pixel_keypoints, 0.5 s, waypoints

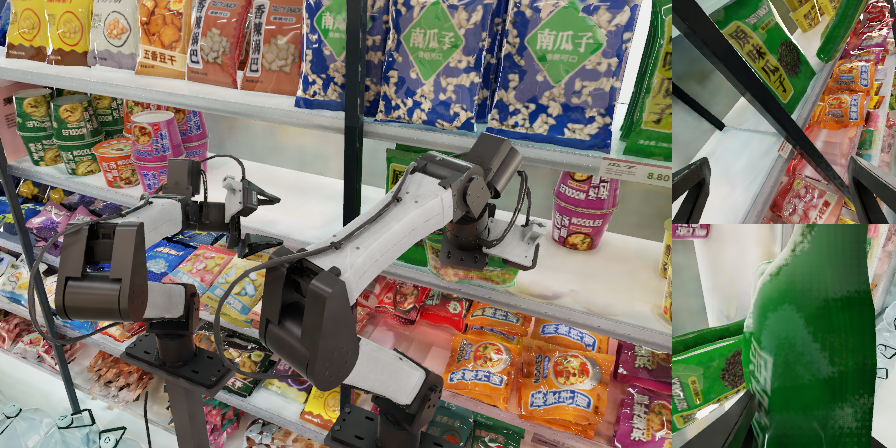R 211 44 847, 26 36 90, -26 92 -29, 30. L -118 -7 1024, 95 5 31, 11 87 -47, 90. Camera 605, 0 -88 -47

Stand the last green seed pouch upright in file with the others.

R579464555565518539562533545 L395499486454557471462482468
